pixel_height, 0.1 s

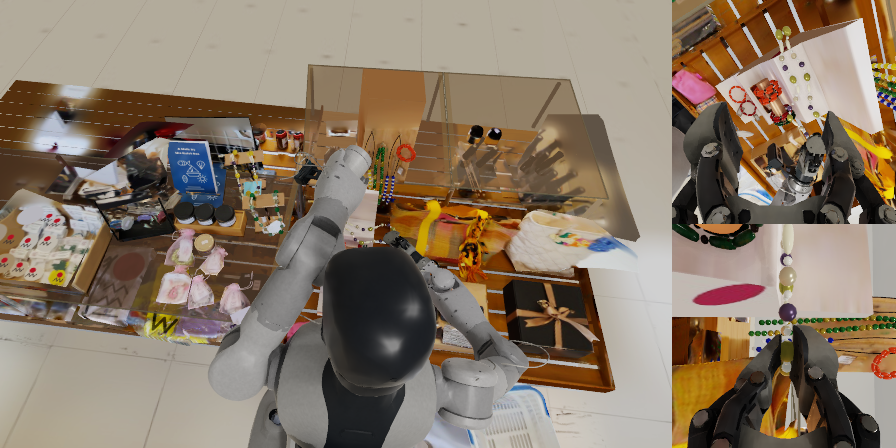R 210 1237 720, -68 0 74, 0 -100 0, 6. L 6 1029 720, -19 95 26, 55 -11 83, 74. Camera 1491, 2 85 53, 100 -2 0

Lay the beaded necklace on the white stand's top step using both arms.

R387236252500499500540 L330201462500500500501
